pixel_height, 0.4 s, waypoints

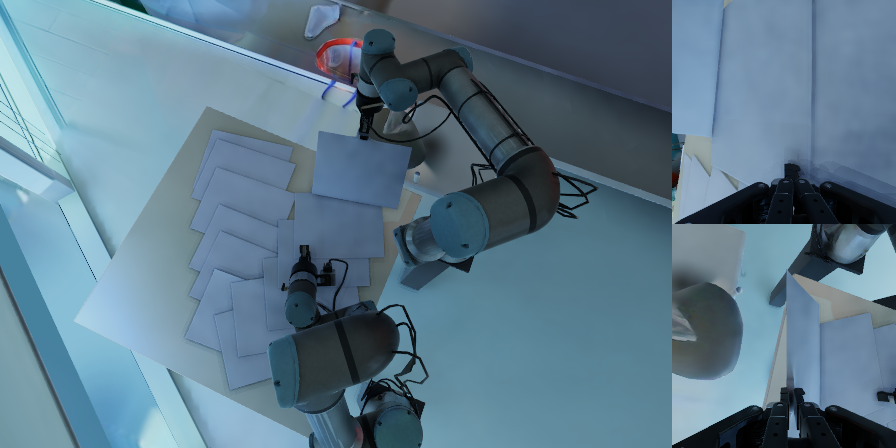R 80 1178 604, -6 96 -27, -20 -27 -94, 9. L -93 1356 297, -1 76 65, 1 65 -76, 0. Camera 1373, 0 96 27, 100 0 0

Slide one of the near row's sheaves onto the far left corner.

R361151230489500503491 L306253018500500500499
